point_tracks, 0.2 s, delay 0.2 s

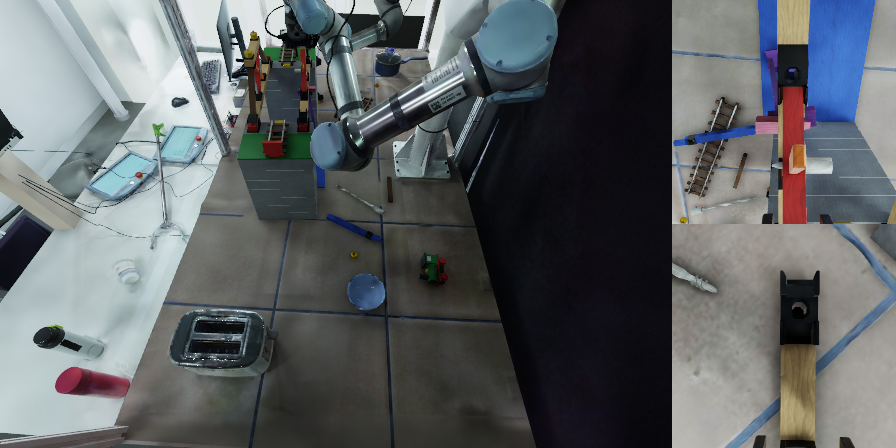R -174 -843 1731, -1 57 82, -72 56 -40, 51. L -124 -630 1056, -2 16 99, -100 2 -3, 34. Camera 1019, 1 -57 -82
0: (305.6, 63.3, 1.632)
1: (311.6, 81.6, 1.745)
2: (302.6, 86.0, 1.717)
10: (298.7, 24.6, 0.938)
11: (294.9, 52.3, 1.056)
12: (309.5, 52.2, 1.057)

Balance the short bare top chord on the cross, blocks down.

0: (306.9, 69.2, 1.657)
1: (312.7, 86.9, 1.770)
2: (303.7, 91.3, 1.741)
10: (298.8, 24.5, 0.938)
11: (294.9, 52.3, 1.056)
12: (309.5, 52.2, 1.057)
